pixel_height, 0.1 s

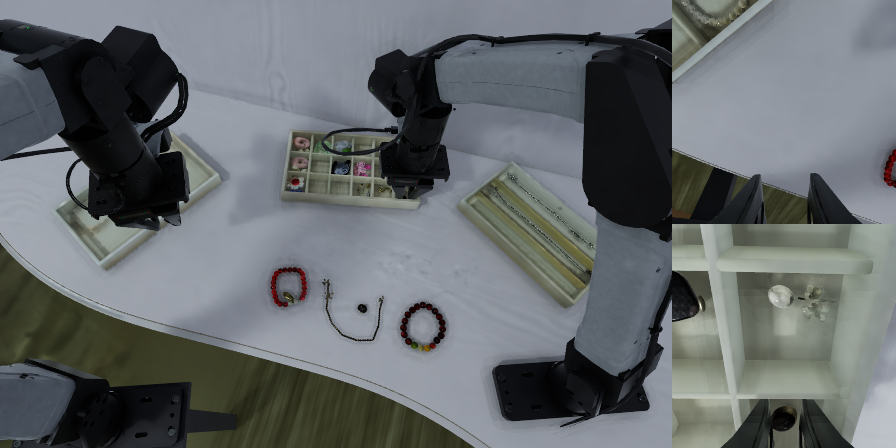R 136 576 349, 0 99 -11, 100 -1 -3, 16. L -208 467 240, 1 100 -1, 97 0 24, 24. Camera 593, 3 89 45, 100 -3 0

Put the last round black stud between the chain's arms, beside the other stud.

R404194018500500500499 L165219127500500500501
